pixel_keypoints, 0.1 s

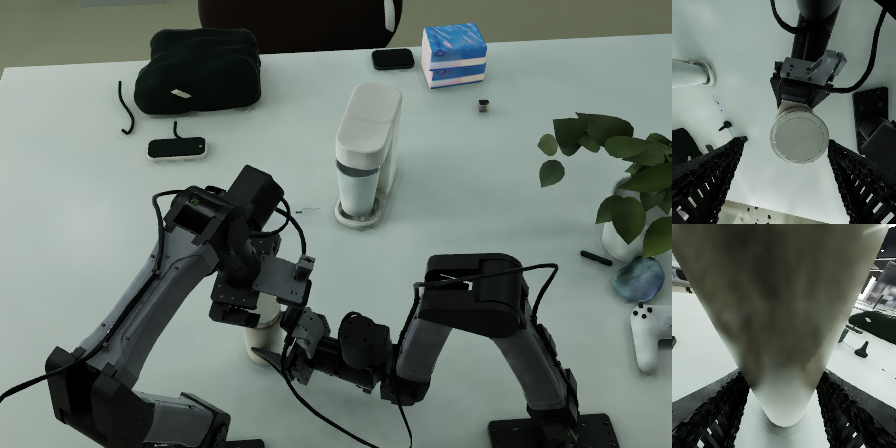R -113 180 1223, -91 -25 34, 39 -80 45, 64. L -118 102 1105, 13 45 88, -22 88 -41, 94. Camera 1123, 0 -67 -75

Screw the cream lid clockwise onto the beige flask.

R500689507434660525448628505 L381543457400633474414519461
